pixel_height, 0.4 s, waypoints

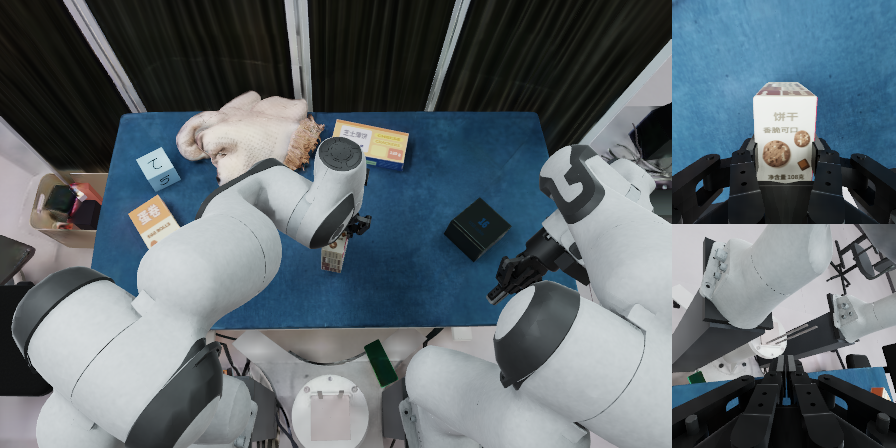R 327 949 242, -61 61 -51, -75 -66 11, 2. L 15 1001 397, 0 100 0, 98 0 -21, 40. Camera 1177, 1 92 38, 100 -1 0

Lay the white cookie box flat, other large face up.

R497295228500500500498 L348200174509497549461
